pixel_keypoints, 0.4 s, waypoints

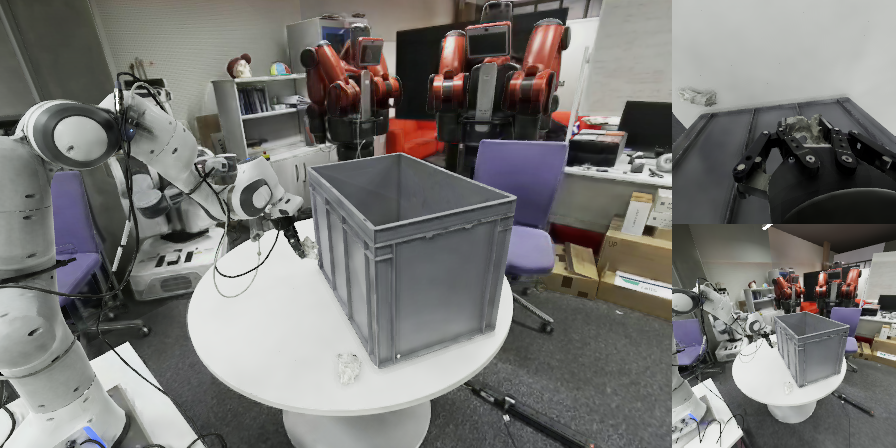R -111 89 1089, 37 77 52, -25 -46 85, 54. Camera 742, -7 -91 -41

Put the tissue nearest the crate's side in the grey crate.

R437421380461472407457465379
